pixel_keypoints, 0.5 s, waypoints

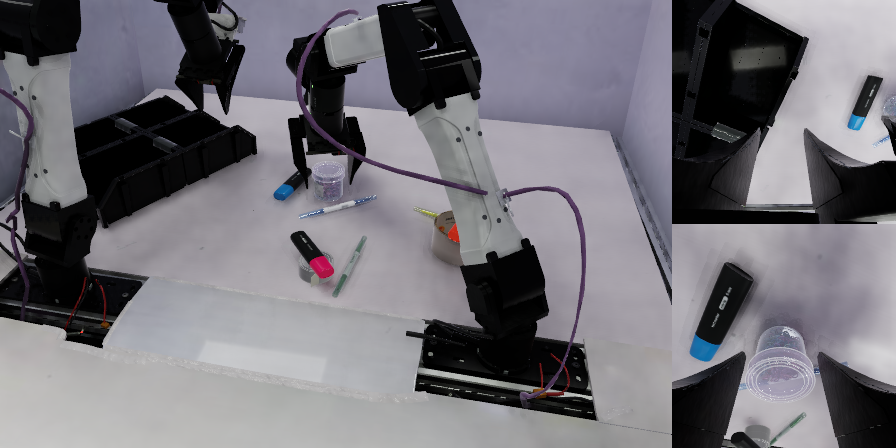R -15 -86 1072, -4 63 78, 99 -9 12, 75. L -222 -220 1070, 12 49 86, 96 16 -22, 47. Camera 571, 0 -82 -57

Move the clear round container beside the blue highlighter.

R502285447473368455524365453 L357248500397324499361317500
